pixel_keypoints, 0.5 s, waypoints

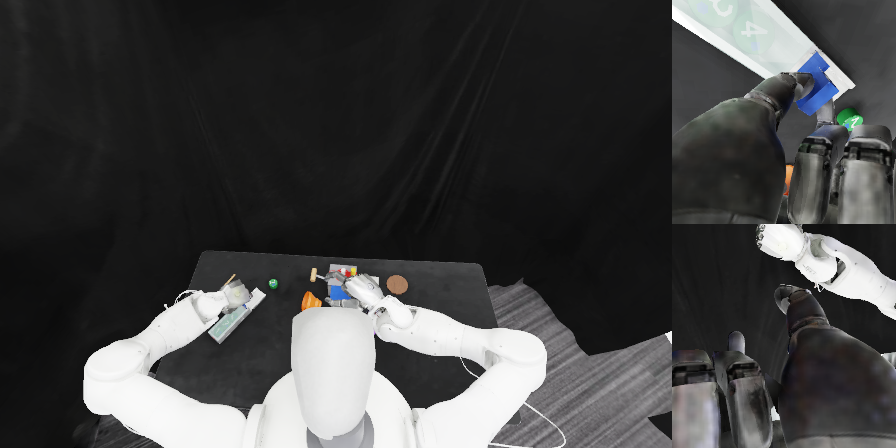R -21 203 1051, -88 11 47, 2 98 -18, 48, tips -38 -65 203, -37 -123 202, -19 -75 100, -1 -79 94, 18 -86 82. L -347 283 1247, -18 33 93, 62 -70 37, 10, tips -40 85 193, -40 106 194, -27 76 99, -7 78 93, 13 87 85. Camera 1209, 0 -64 -77

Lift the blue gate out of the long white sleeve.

R521591535483583524485620510t500499500i500501500 L403604481408607481404614485t500500500i500500500
